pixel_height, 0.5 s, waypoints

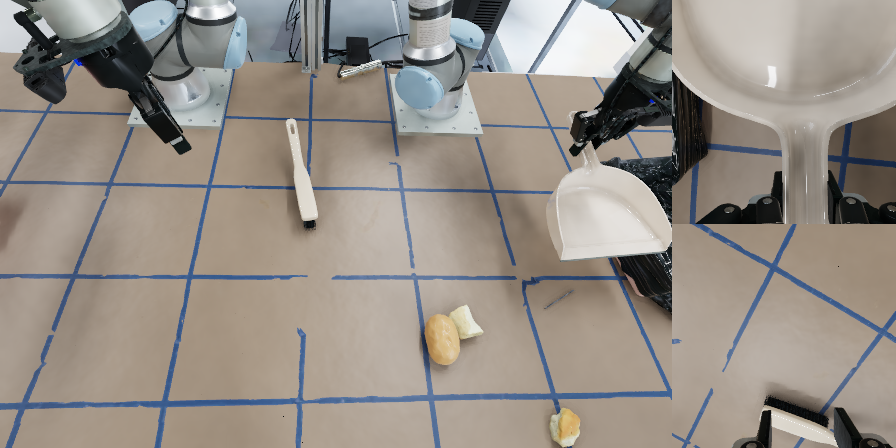R -222 405 375, 22 97 -5, -50 16 85, 45. L 539 501 480, 1 100 -7, -99 0 -12, 30. Camera 705, 5 87 49, 100 -6 0

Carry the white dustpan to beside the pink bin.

R177138300500500500501 L557175118500500500470
